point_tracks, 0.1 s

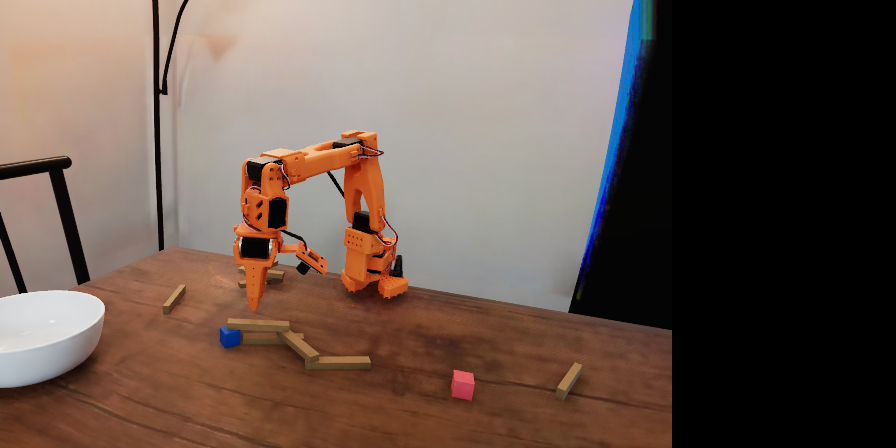R -98 89 518, -8 96 26, 0 -26 97, 23. Camera 275, 8 -97 -24
0: (259.0, 201.0, 0.487)
1: (252.8, 304.6, 0.497)
2: (259.3, 289.5, 0.539)

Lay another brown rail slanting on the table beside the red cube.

0: (249.5, 187.6, 0.511)
1: (235.9, 286.2, 0.520)
2: (252.8, 275.1, 0.560)
